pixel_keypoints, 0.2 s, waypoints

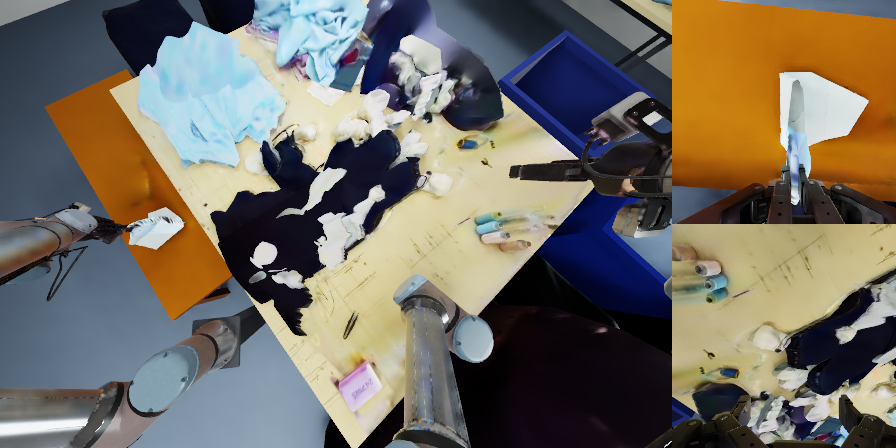R 401 -112 386, -9 -28 96, -99 9 -6, 88. L -865 18 779, 24 -5 97, -69 -71 14, 10. Camera 1033, 5 -23 -97

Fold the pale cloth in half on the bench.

L252475569293481557295484557
